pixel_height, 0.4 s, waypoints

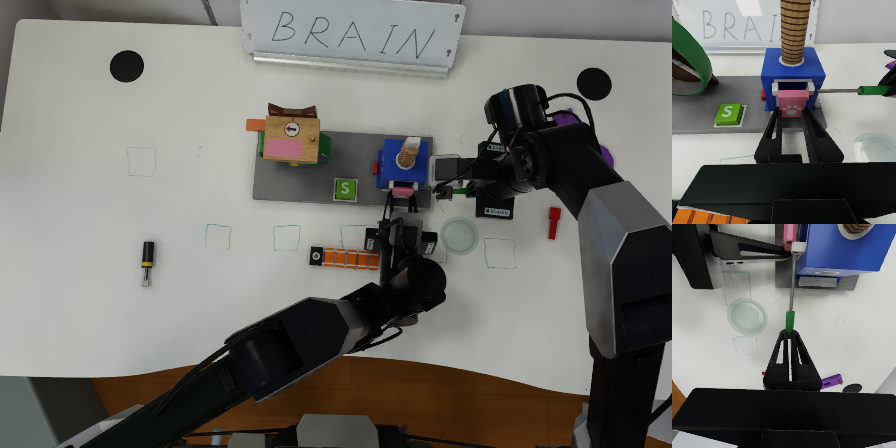R 208 877 202, -22 97 4, 7 -3 100, 9. L 103 913 194, 7 29 95, 100 -1 -7, 29. Camera 951, 0 99 17, 100 0 0

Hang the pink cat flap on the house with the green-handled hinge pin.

R473190074500500500491 L400196038499500501471
